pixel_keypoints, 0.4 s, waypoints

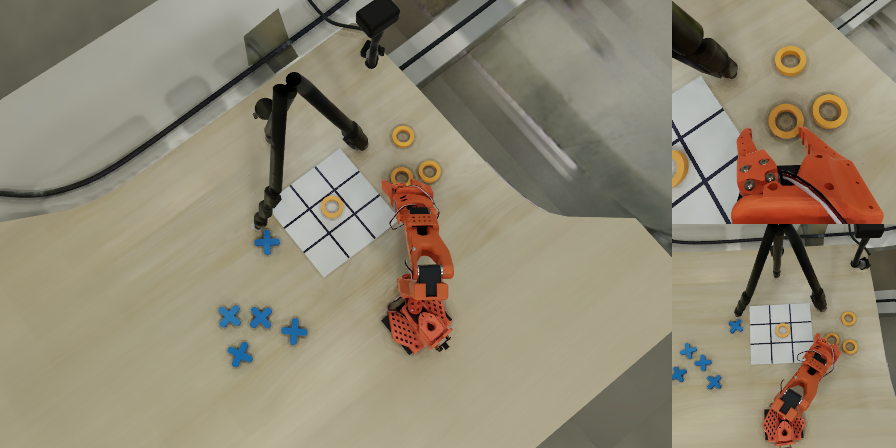R 123 -75 1189, -2 -41 91, 100 -1 2, 44. Camera 1166, 0 -26 -96

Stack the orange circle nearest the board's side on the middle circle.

R578474506552437506588437505
